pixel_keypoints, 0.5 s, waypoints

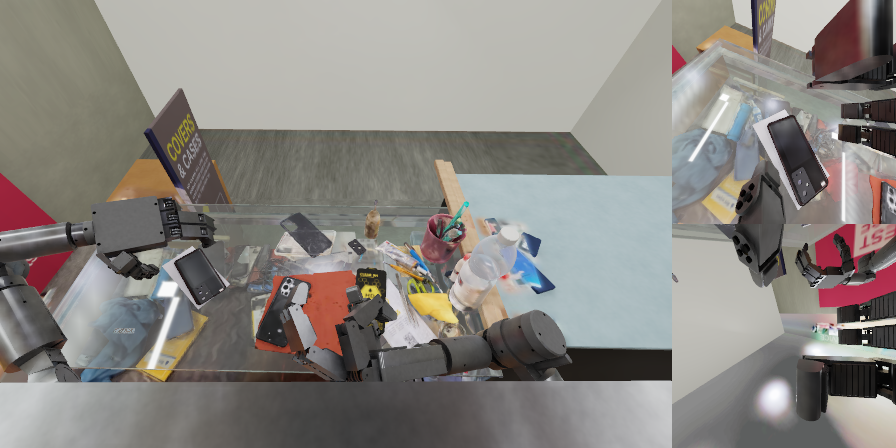R 4 108 432, -39 -79 47, 52 24 82, 95, tips -59 -42 149, -88 -148 147, -66 -171 144, -6 -90 64. L -357 57 641, -17 54 82, 65 -57 51, 96, tips -60 61 142, -81 169 130, -59 195 128, -11 105 32. Base. Head 0 50. Camera 632, 0 -64 -77

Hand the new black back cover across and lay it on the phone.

R539734501480606496521610505t500500500m500500500r500500500 L321496505361519501316564507t500500500i500500500r500500500 B507499500 E500499
